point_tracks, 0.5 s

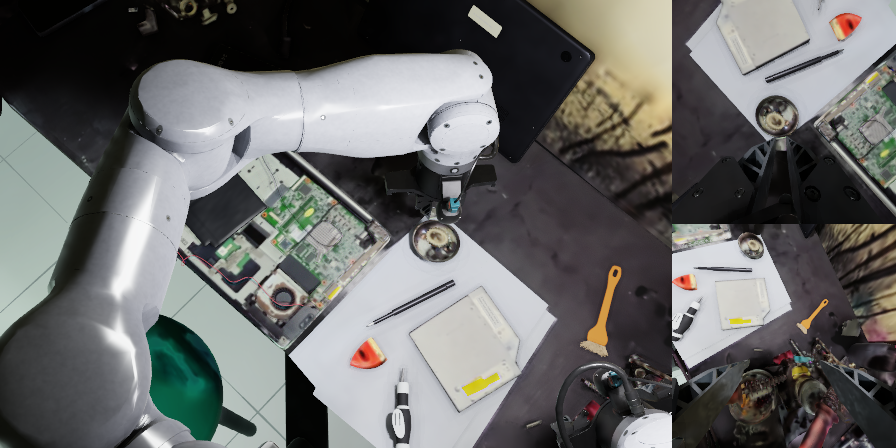R 308 211 909, 6 -3 100, 92 -39 -7, 81. L 135 -20 1096, 1 48 88, -100 9 -3, 11. Camera 1102, 0 -32 -95
0: (635.8, 437.8, 0.790)
1: (561.4, 422.7, 0.913)
2: (644.1, 390.1, 0.906)
10: (441.8, 162.9, 0.990)
11: (421.5, 210.8, 1.095)
12: (443.9, 208.8, 1.096)

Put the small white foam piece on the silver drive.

0: (633.9, 438.9, 0.791)
1: (558.9, 424.0, 0.914)
2: (642.4, 391.2, 0.907)
10: (461.8, 214.4, 0.968)
11: (441.2, 258.1, 1.073)
12: (460.2, 256.7, 1.074)
